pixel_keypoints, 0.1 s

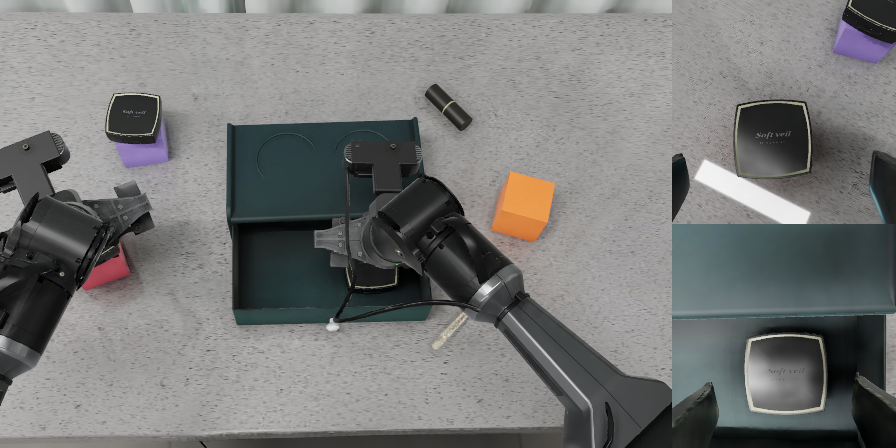R 49 24 840, -9 11 99, 100 -2 9, 73. L -277 3 773, -27 -6 96, 89 -39 23, 99. Camera 854, 3 -43 -90

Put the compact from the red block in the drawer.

R621512451556506462638512458 L235518500297473500190537500
